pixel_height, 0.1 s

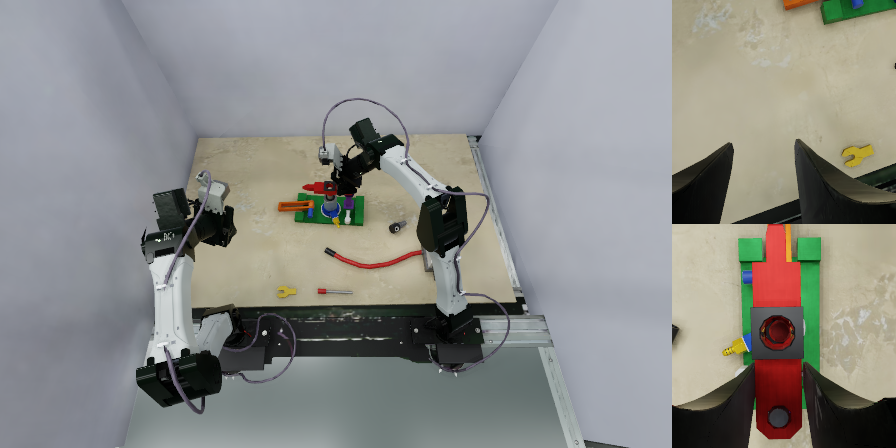R 3 818 580, -70 71 4, 7 1 100, 34. L -302 749 398, 24 69 68, 94 0 -33, 47. Camera 966, -1 88 48, 100 1 0

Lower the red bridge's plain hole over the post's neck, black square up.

R339188141501500501486 L226229217500500500499
